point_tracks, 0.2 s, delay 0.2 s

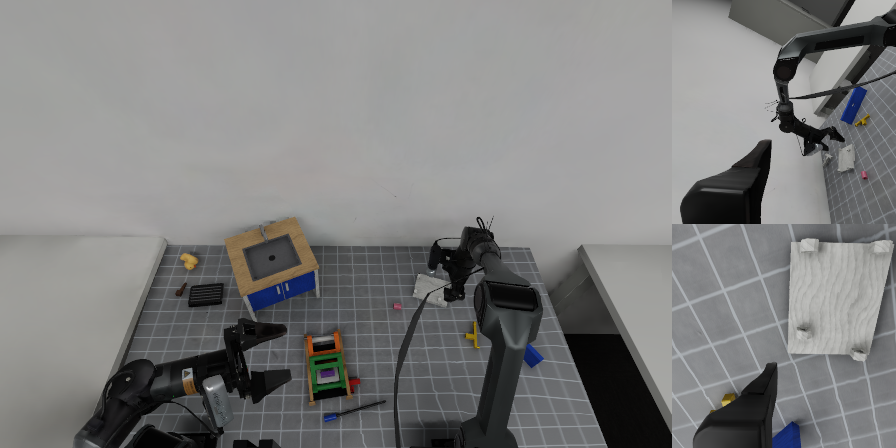R 331 172 1015, -2 63 78, 32 -73 60, 99. L -92 220 594, 96 -16 22, 4 88 48, 99. Camera 965, 0 -63 -78
0: (463.3, 260.9, 0.922)
1: (448.2, 301.6, 0.979)
2: (453.4, 267.2, 1.051)
10: (207.0, 372.2, 0.568)
11: (284.9, 378.3, 0.622)
12: (277.2, 328.6, 0.565)

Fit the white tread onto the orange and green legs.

0: (458.9, 265.7, 0.942)
1: (444.6, 305.5, 0.999)
2: (450.2, 271.4, 1.071)
10: (207.0, 372.2, 0.568)
11: (284.9, 378.3, 0.622)
12: (277.2, 328.6, 0.566)
